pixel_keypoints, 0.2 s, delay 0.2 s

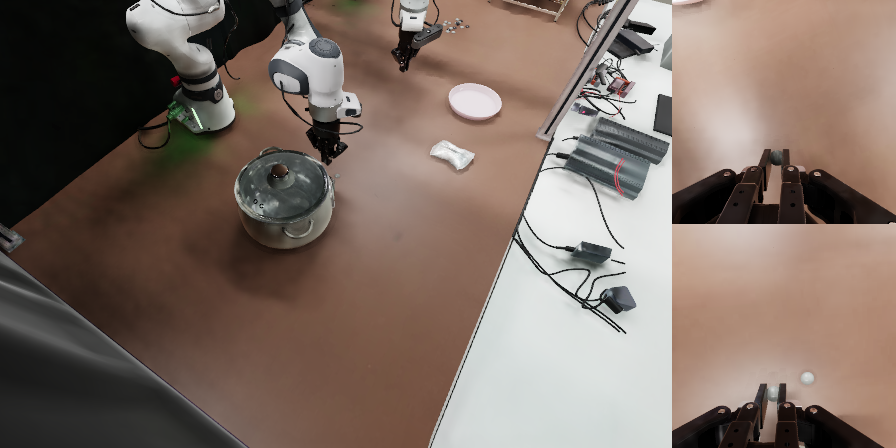R -28 -196 1083, -1 55 83, 82 49 -31, 15. L 249 -572 1317, 1 55 84, -80 51 -33, 15. Camera 855, 0 -54 -84

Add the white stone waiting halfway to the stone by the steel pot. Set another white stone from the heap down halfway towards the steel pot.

R494371517492412513497417518 L573237516566284517570282513
